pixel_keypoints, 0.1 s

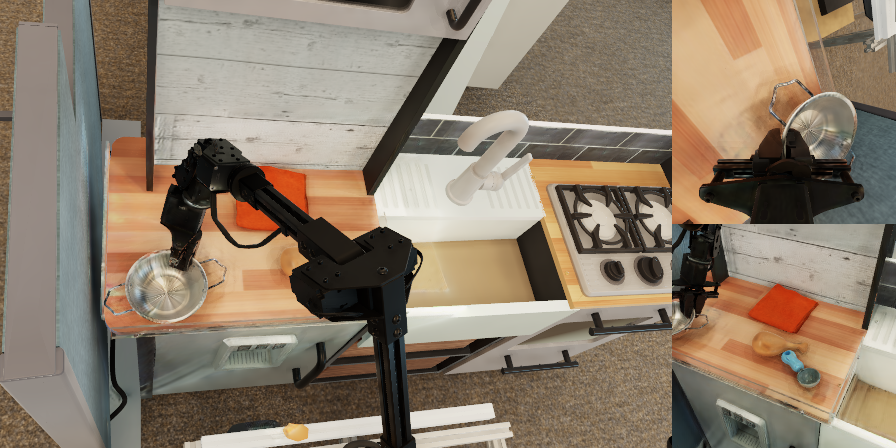R -199 43 740, -36 77 52, -12 52 -85, 6. Camera 876, 29 -45 -84

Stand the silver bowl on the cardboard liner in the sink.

R393418476369526476364539483
